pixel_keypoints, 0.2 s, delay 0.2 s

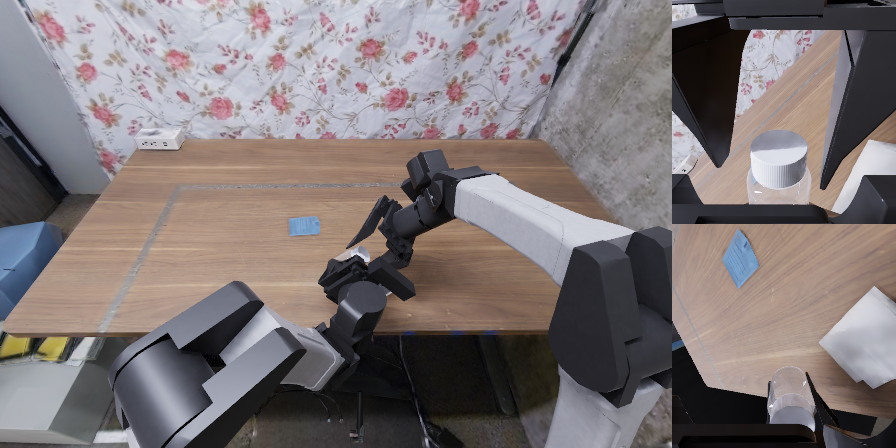R 51 64 617, -64 39 66, 66 72 21, 61. L 5 96 664, 3 -61 79, 71 57 42, 42. Camera 627, 1 -69 -73

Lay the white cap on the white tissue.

R574514502513524508542568508 L501639500505571487499564513
